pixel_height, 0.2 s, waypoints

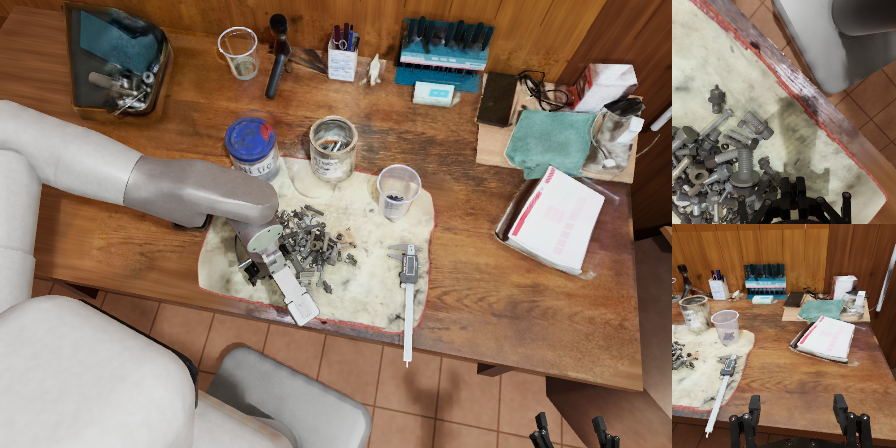R 319 700 4, 5 27 96, 100 2 -6, 70. L -123 880 281, 0 100 0, -82 0 -58, 6. Camera 949, 0 92 40, 100 0 0

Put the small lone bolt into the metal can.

L276267071500500500496
